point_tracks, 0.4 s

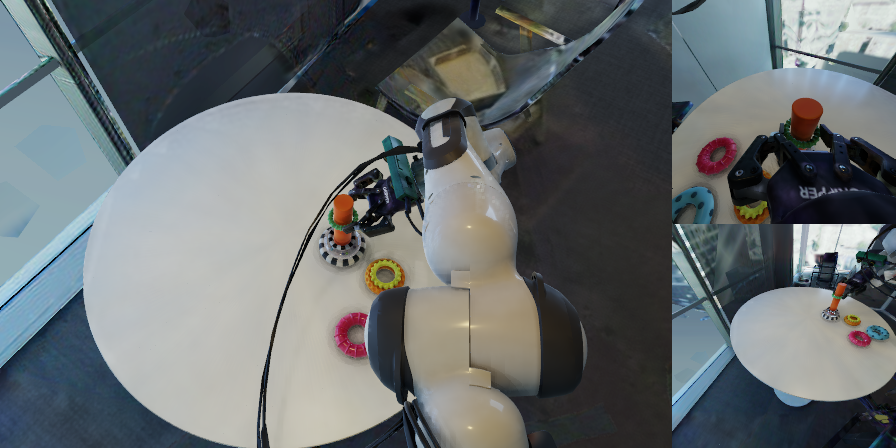R 17 -17 1023, -86 36 36, -13 -84 52, 63. Camera 1013, 0 -51 -86
0: (396.8, 193.5, 0.979)
1: (347.2, 233.2, 1.001)
2: (341.4, 199.4, 1.044)

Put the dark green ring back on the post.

0: (394.6, 207.1, 1.024)
1: (346.6, 241.9, 1.050)
2: (341.8, 214.0, 1.085)
